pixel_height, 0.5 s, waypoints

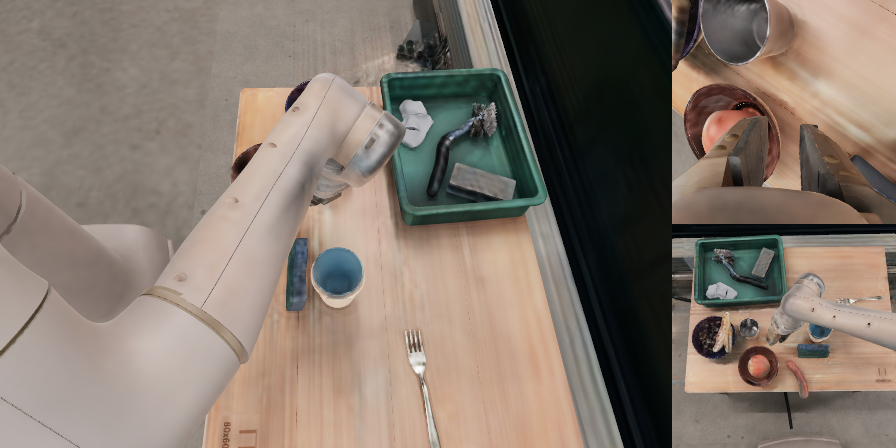R -42 658 403, -19 93 32, 48 38 -79, 27. Camera 754, 0 89 45, 100 0 0

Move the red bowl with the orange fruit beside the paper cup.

R287199071500499500499
